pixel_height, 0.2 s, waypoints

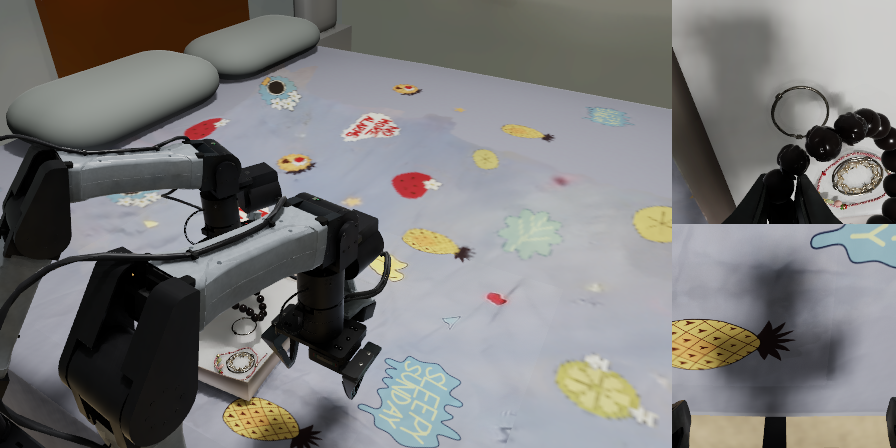R -21 574 472, -1 100 -2, 85 0 -52, 98. L -184 621 698, 1 100 -6, 82 -4 -57, 15. Camera 976, 0 57 82, 100 0 0

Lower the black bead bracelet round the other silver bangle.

R321372406501499499501 L232284365501499498492
